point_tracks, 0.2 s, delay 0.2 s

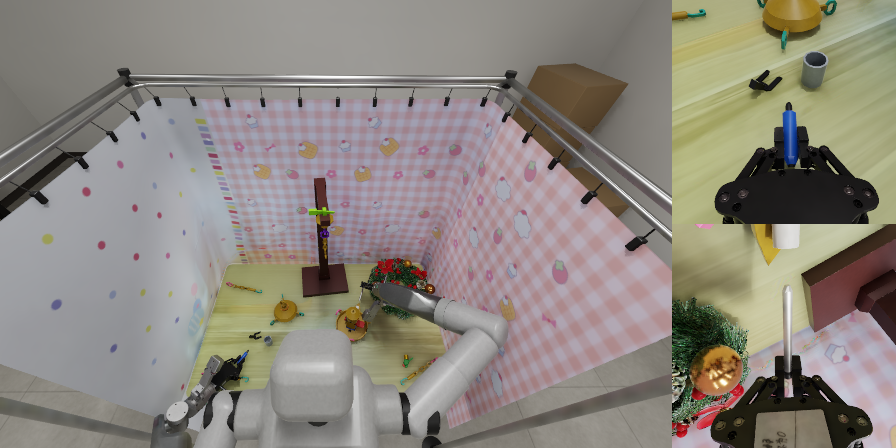R 130 280 1214, -31 10 94, -90 -36 -26, 6. L -374 531 1041, 45 -29 85, 87 36 -34, 12. Camera 1173, 1 -69 -72
0: (376.6, 289.1, 1.101)
1: (367.1, 286.4, 1.218)
2: (362.1, 284.7, 1.211)
10: (214.4, 384.6, 0.939)
11: (243.1, 362.4, 1.035)
12: (237.0, 358.0, 1.046)

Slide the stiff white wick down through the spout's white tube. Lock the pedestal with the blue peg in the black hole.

0: (375.8, 291.8, 1.100)
1: (365.7, 288.7, 1.216)
2: (361.9, 287.4, 1.210)
10: (214.4, 384.6, 0.939)
11: (242.1, 361.6, 1.037)
12: (238.1, 358.7, 1.044)
